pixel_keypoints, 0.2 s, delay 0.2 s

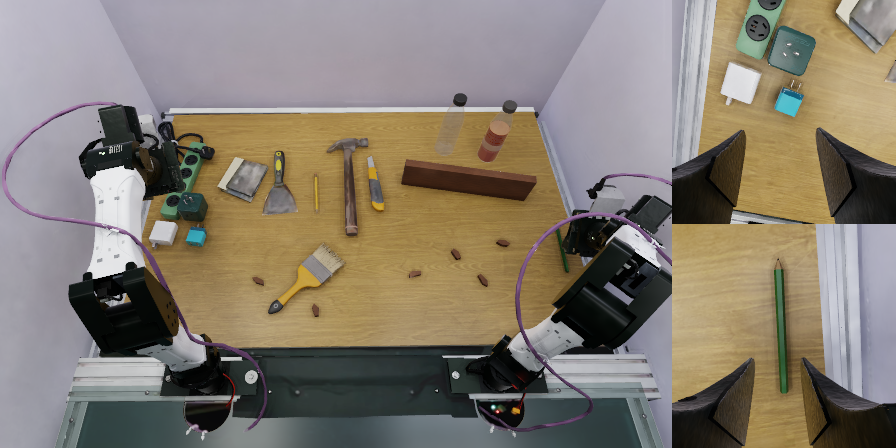R 561 45 989, 5 -16 99, 100 9 -3, 36. L -370 -74 898, -15 -6 99, 96 -24 13, 57. Camera 942, 0 -50 -87

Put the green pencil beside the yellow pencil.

R766543501726520499747523500 L313446502346444501313455502
